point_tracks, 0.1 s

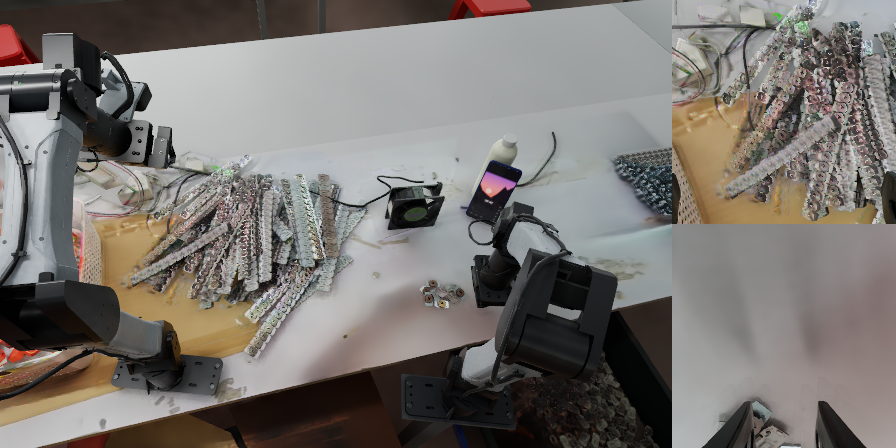R 311 155 878, -1 57 82, -4 82 -57, 31. L -334 -120 704, 2 9 100, 100 9 -2, 98. Camera 842, 3 -57 -82
0: (500.3, 269.9, 0.779)
1: (479.5, 285.7, 0.892)
2: (483.3, 307.9, 0.863)
10: (100.6, 132.1, 0.585)
11: (175.6, 157.1, 0.703)
12: (107.9, 151.4, 0.706)

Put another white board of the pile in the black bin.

0: (482.1, 257.4, 0.784)
1: (465.0, 275.2, 0.897)
2: (465.7, 296.7, 0.868)
10: (100.6, 132.1, 0.585)
11: (175.7, 157.1, 0.703)
12: (108.0, 151.5, 0.706)
